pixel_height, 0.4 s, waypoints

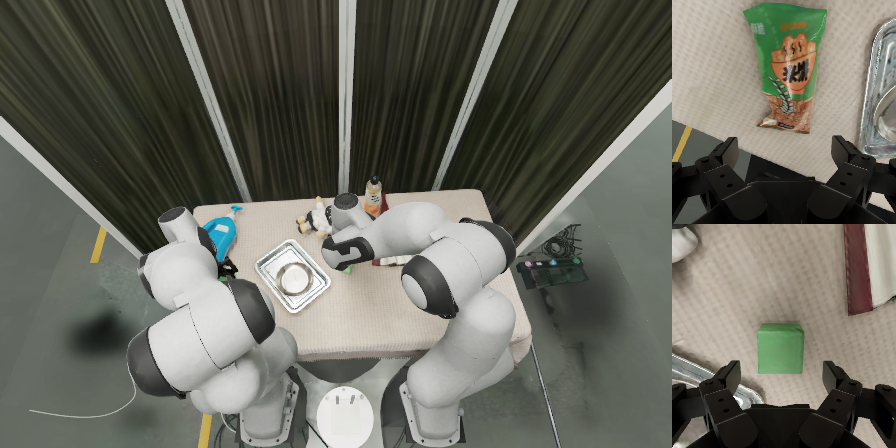R 27 1131 576, 2 100 -2, 93 -2 -36, 74. L -374 1066 430, 15 96 -22, 82 0 57, 85. Camera 1224, -1 85 53, 100 1 0

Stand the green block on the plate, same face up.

R346257089502501502499 L221289158500500500501
